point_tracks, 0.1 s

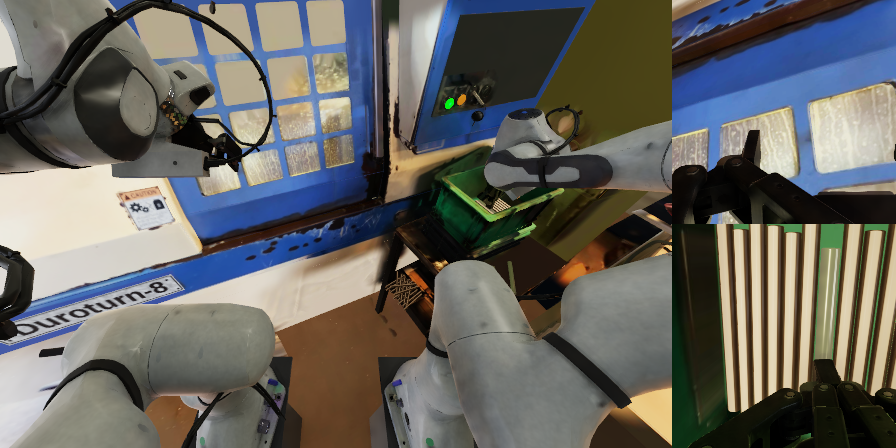R 545 -67 857, 25 59 77, -88 47 -8, 0. L -264 -121 534, 2 28 96, -100 1 2, 88. Camera 700, 0 -69 -72
0: (499.1, 180.1, 0.765)
1: (492.4, 203.6, 0.858)
2: (487.6, 206.3, 0.856)
10: (181.8, 134.6, 0.419)
11: (192.0, 169.4, 0.535)
12: (240.7, 168.5, 0.533)

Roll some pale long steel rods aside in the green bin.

0: (494.5, 184.1, 0.760)
1: (488.3, 207.7, 0.852)
2: (483.5, 210.3, 0.850)
